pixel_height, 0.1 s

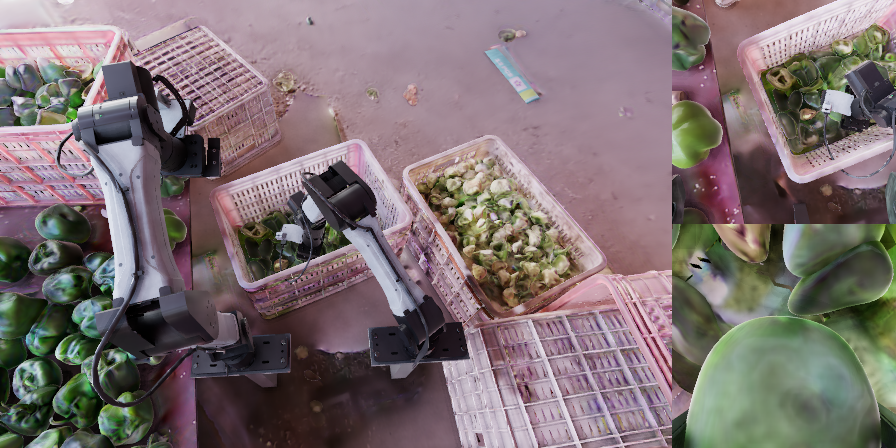R -103 1055 521, -17 99 1, 16 2 99, 73. L -278 537 444, -2 88 47, 100 1 3, 98. Camera 1202, -2 86 51, 100 2 0

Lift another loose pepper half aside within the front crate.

R312247137506494509495 L191166665
